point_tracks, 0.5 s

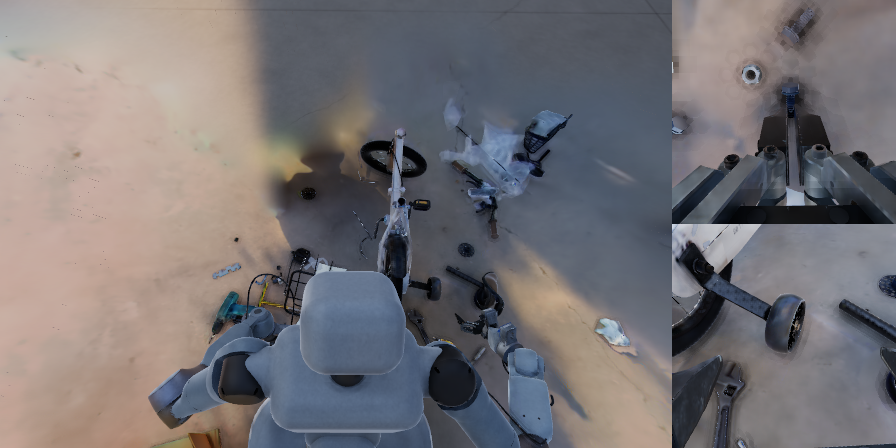R 485 316 1369, -27 -36 89, 94 -27 18, 101. L -213 496 1513, 16 53 83, -15 85 -51, 5. Camera 1565, 1 -51 -86
0: (487.9, 329.2, 1.262)
1: (452.6, 314.5, 1.358)
2: (481.4, 304.2, 1.380)
10: (275.1, 337.1, 1.413)
11: (283.3, 348.2, 1.507)
12: (284.6, 342.2, 1.519)

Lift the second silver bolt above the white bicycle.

0: (490.8, 318.1, 1.224)
1: (456.3, 308.9, 1.333)
2: (484.9, 291.6, 1.338)
10: (272.3, 334.8, 1.354)
11: (281.3, 342.2, 1.457)
12: (282.4, 337.0, 1.465)
